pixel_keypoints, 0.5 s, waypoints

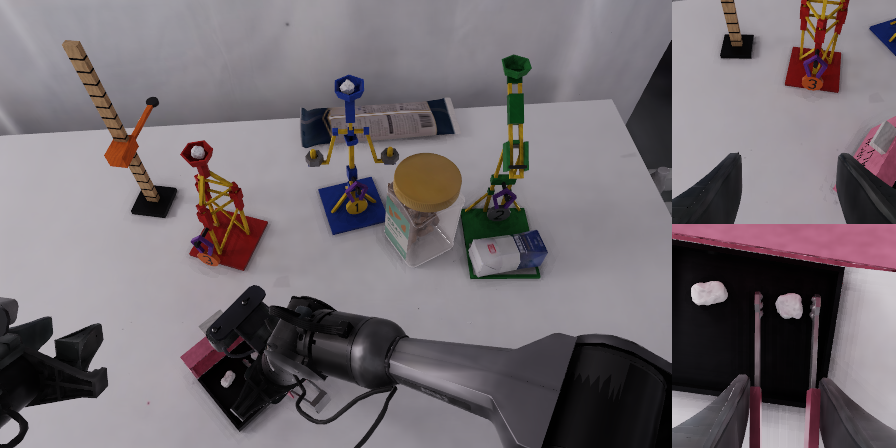R -74 190 684, -20 39 90, 64 -64 42, 36. L -276 112 540, 15 -30 94, 99 10 -12, 47. Camera 707, -4 -57 -82

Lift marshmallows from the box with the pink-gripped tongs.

R454693504430739506456695502 L145770500266670500202656501
